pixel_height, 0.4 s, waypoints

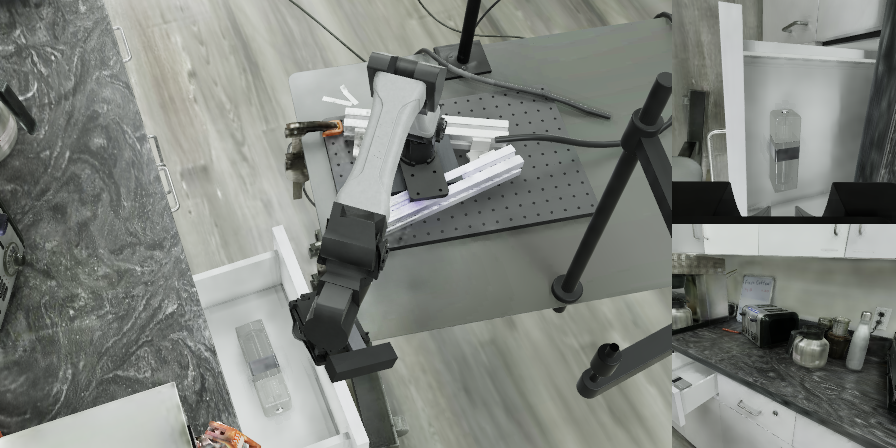R -48 1109 533, -27 95 -17, -88 -31 -37, 20. Camera 1334, 0 84 54, 100 0 0

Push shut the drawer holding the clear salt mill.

R338326222497508516492
